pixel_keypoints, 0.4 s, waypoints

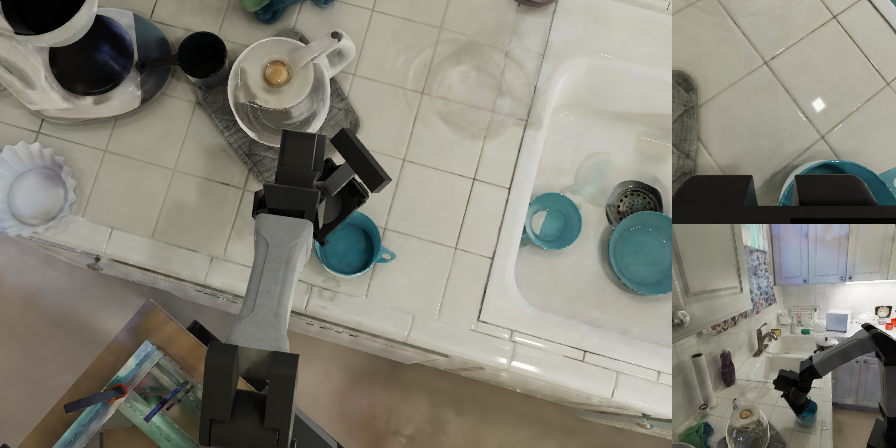R -10 -6 1225, 42 -6 91, 60 77 -23, 3. Camera 1252, 0 -18 -98

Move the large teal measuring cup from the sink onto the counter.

R456491494493473492501488493
